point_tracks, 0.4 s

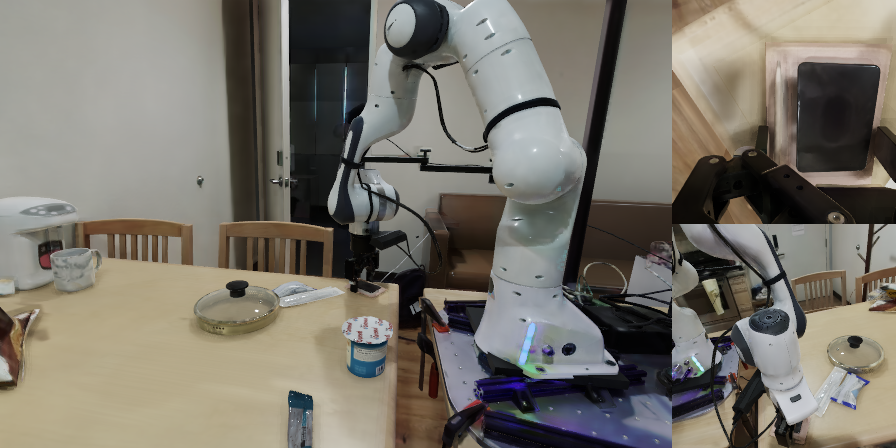R 78 188 1021, -2 97 22, -62 16 -76, 78. Camera 420, 2 -97 -23
0: (363.4, 248.4, 0.994)
1: (370.8, 282.0, 1.058)
2: (352.4, 291.9, 0.984)

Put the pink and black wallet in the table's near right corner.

0: (363.3, 248.1, 0.993)
1: (367.1, 283.7, 1.042)
2: (356.3, 289.5, 0.998)
